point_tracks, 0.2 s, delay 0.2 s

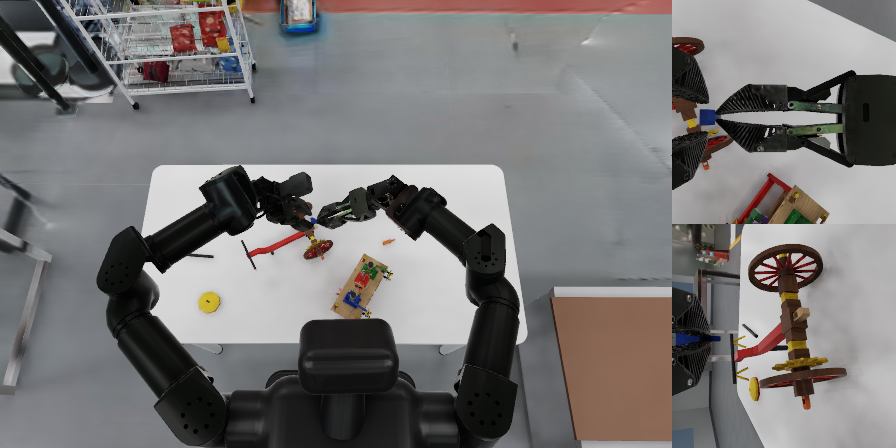R -46 -9 1280, -85 32 42, 17 91 -37, 4. L -75 -13 1255, 51 24 83, 17 91 -37, 26. Camera 1346, -1 -37 -93
0: (356.3, 206.7, 1.230)
1: (319.3, 217.0, 1.285)
2: (320.6, 224.8, 1.276)
10: (283.5, 207.7, 1.156)
11: (310.5, 226.7, 1.247)
12: (308.0, 211.8, 1.264)

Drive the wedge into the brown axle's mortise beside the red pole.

0: (356.3, 206.7, 1.231)
1: (319.4, 217.7, 1.284)
2: (320.5, 224.1, 1.277)
10: (285.6, 208.2, 1.162)
11: (311.6, 222.9, 1.258)
12: (310.5, 216.5, 1.266)
